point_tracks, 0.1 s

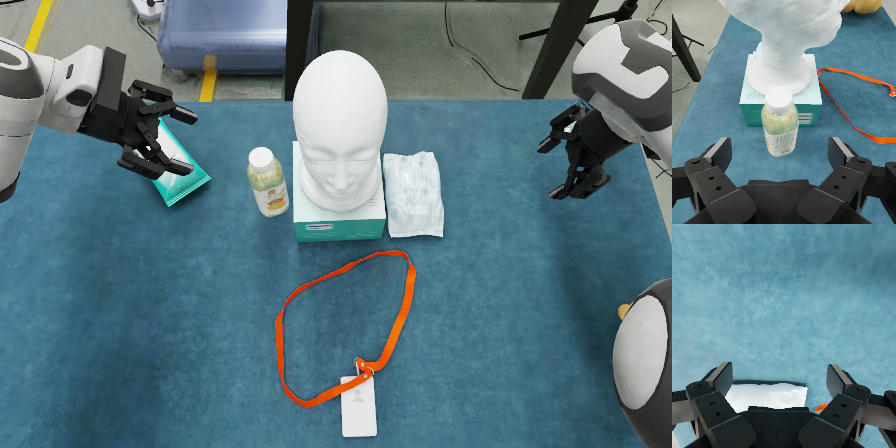R 364 -89 823, -30 40 86, 5 91 -41, 83. L -227 -125 749, 75 23 62, 5 91 -40, 85. Camera 861, 0 -40 -91
0: (604.7, 131.7, 0.719)
1: (542.8, 146.1, 0.844)
2: (556.5, 198.4, 0.802)
10: (109.5, 114.8, 0.674)
11: (187.4, 173.1, 0.728)
12: (192.1, 115.9, 0.770)

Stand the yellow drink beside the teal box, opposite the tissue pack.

0: (604.7, 131.8, 0.719)
1: (542.7, 146.2, 0.844)
2: (556.5, 198.6, 0.802)
10: (110.9, 114.5, 0.676)
11: (188.3, 173.0, 0.730)
12: (193.0, 116.1, 0.773)
